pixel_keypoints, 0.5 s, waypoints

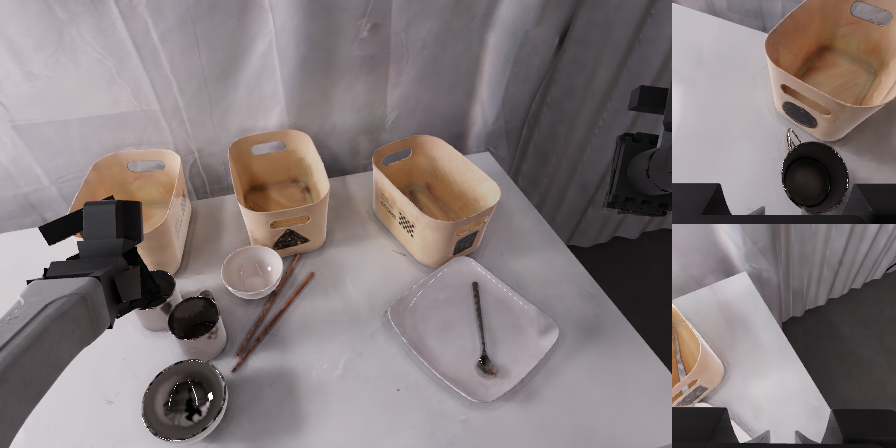R 411 -23 662, 18 -1 98, 97 19 -17, 21. L -318 116 683, -48 6 88, 77 -46 45, 32. Camera 703, 0 -70 -72

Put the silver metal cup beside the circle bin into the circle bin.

R841485458777478466811487464 L300626500309601499278626502
